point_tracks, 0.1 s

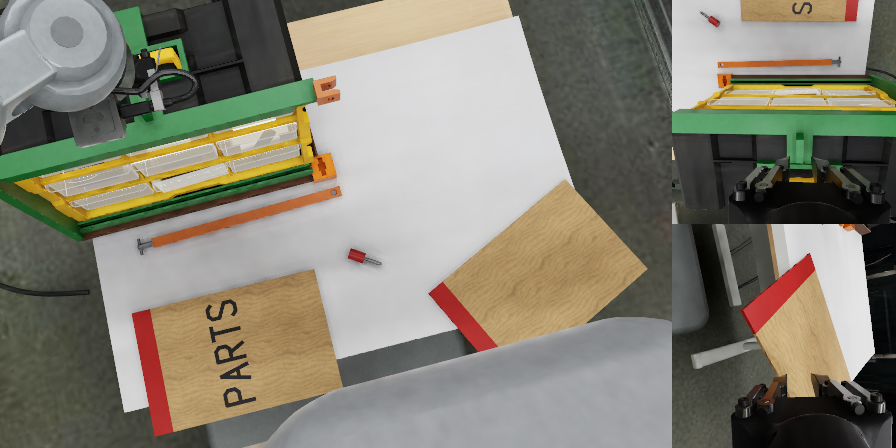R 347 201 1142, -18 -67 72, -2 -73 -69, 29. L -231 -147 852, -5 -2 100, -97 26 -4, 26. Camera 1197, 0 -21 -98
0: (595.1, 422.7, 1.056)
1: (558.9, 364.6, 1.159)
2: (564.9, 345.2, 1.125)
10: (107.7, 76.9, 0.733)
11: (115.3, 101.0, 0.851)
12: (154.3, 91.0, 0.853)

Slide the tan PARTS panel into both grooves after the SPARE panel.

0: (589.8, 433.1, 1.079)
1: (564.6, 367.2, 1.174)
2: (572.6, 351.7, 1.136)
10: (108.0, 76.8, 0.733)
11: (114.7, 101.1, 0.851)
12: (155.3, 90.7, 0.853)
